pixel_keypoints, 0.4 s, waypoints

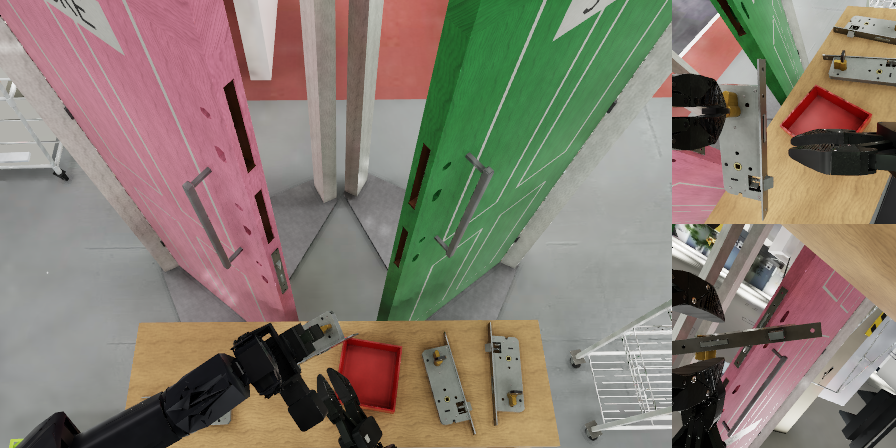R -21 312 1106, -50 -85 18, -42 6 -90, 41. L -42 215 1052, 30 0 96, -80 54 25, 6. Camera 1148, 0 -44 -90

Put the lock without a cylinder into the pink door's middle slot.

R510802491494713501476724499 L456683500474667499483659501
